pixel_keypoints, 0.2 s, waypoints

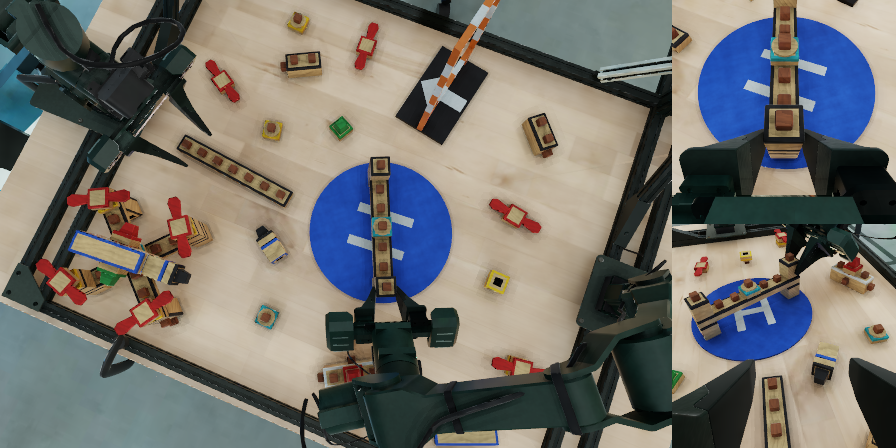R -195 -107 593, 73 57 38, -57 81 -11, 49. L 78 107 686, -2 -60 80, 100 -4 -1, 31. Camera 766, -1 -15 -99

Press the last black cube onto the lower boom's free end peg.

R276292500373351500341415499 L560696511562601510537603510
